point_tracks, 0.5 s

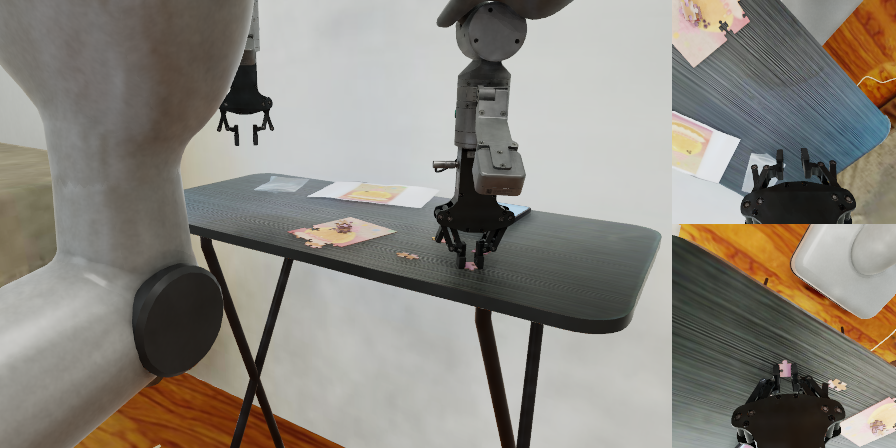R 162 41 671, 0 96 29, -100 -1 3, 13. L -150 -146 927, 0 96 28, -99 5 -16, 23. Camera 238, 0 -96 -28
0: (477.7, 159.7, 0.636)
1: (484.0, 258.3, 0.670)
2: (456.2, 258.0, 0.671)
10: (242.5, 61.4, 0.893)
11: (233.0, 136.6, 0.923)
12: (258.9, 136.0, 0.930)

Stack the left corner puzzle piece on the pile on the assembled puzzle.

0: (478.8, 154.5, 0.634)
1: (483.2, 253.6, 0.668)
2: (461.0, 253.5, 0.668)
10: (242.5, 61.4, 0.893)
11: (233.1, 136.6, 0.924)
12: (258.8, 136.0, 0.930)
